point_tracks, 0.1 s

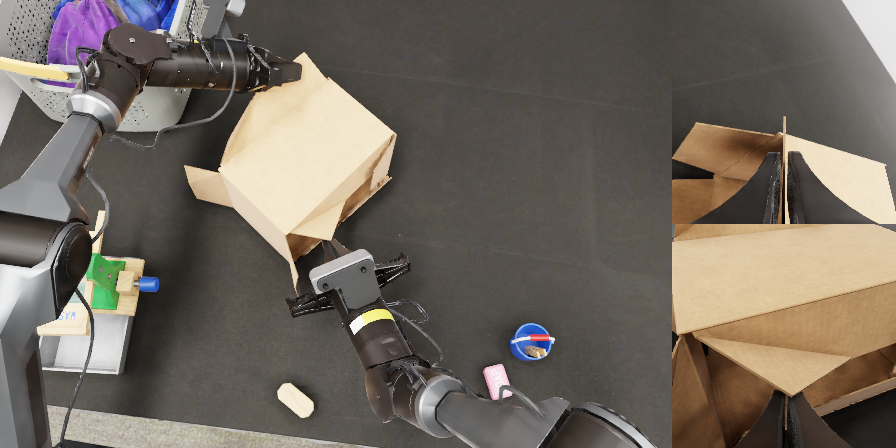R -9 29 791, -36 -67 65, 92 -35 15, 0. L -61 -210 809, 81 -9 58, 57 34 -75, 3. Camera 854, 0 -36 -93
0: (364.5, 314.3, 0.713)
1: (322.6, 248.0, 0.790)
2: (336.4, 242.7, 0.793)
10: (209.3, 64.9, 0.739)
11: (295.6, 71.7, 0.800)
12: (287.2, 69.2, 0.817)

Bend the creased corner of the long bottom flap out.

0: (367.8, 305.7, 0.699)
1: (323.8, 235.7, 0.770)
2: (338.4, 230.2, 0.773)
10: (212.0, 64.9, 0.738)
11: (297.8, 73.2, 0.800)
12: (290.3, 70.9, 0.815)
